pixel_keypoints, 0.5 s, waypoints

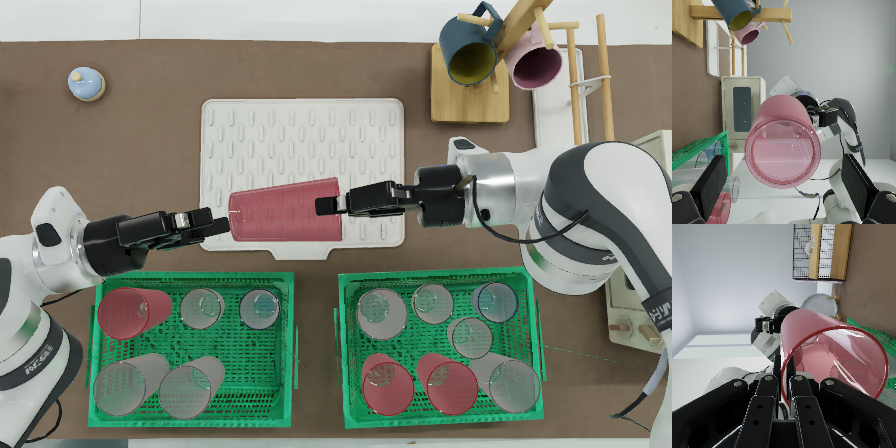R -12 -21 545, -99 9 5, 6 10 99, 7. L -149 -5 577, 97 -24 4, 1 -10 -99, 88. Camera 879, 2 -11 -99

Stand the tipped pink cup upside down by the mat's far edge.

R587461500489472506491475494 L330518502416480542423490472
